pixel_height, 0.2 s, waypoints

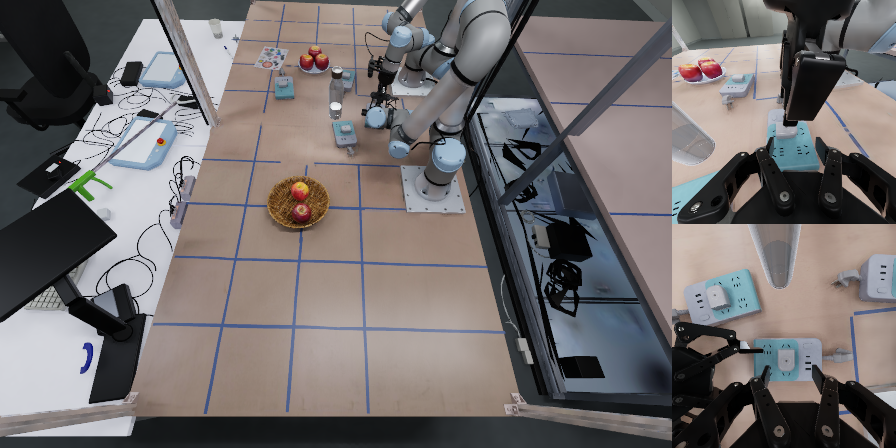R 236 922 1201, -14 99 1, 12 0 99, 68. L 235 946 1143, 18 58 80, 98 0 -21, 68. Camera 1024, 3 87 49, 100 -4 0

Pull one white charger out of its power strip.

R377104086501501500501 L377114074500502500501
